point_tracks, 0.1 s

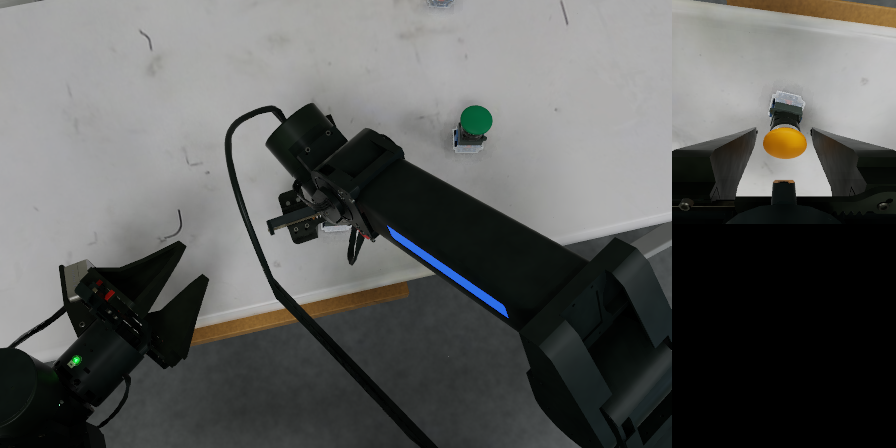R 2 -20 794, -5 6 100, -94 32 -7, 57. L -146 46 630, 63 -71 32, 13 50 86, 70. Camera 817, 0 -30 -95
0: (344.3, 198.3, 0.675)
1: (367.2, 197.6, 0.797)
2: (308.2, 217.6, 0.792)
10: (96.7, 366.0, 0.591)
11: (201.9, 289.6, 0.669)
12: (171.7, 249.0, 0.591)

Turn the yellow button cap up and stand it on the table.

0: (343.8, 197.1, 0.671)
1: (366.8, 196.7, 0.794)
2: (306.9, 217.0, 0.788)
10: (96.7, 366.0, 0.591)
11: (202.1, 289.9, 0.669)
12: (171.4, 248.6, 0.591)
